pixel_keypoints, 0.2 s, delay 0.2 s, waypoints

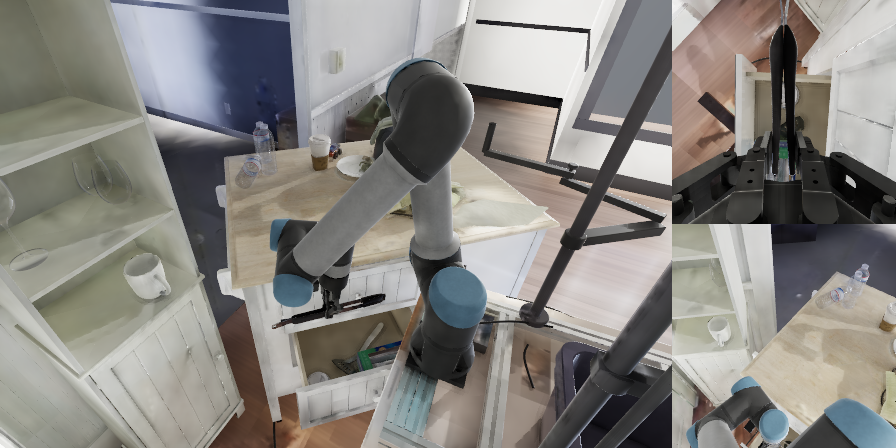R -21 230 969, -12 79 59, -30 -60 74, 20. Camera 1344, 0 -80 -60

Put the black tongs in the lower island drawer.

R521632616516675615514667598
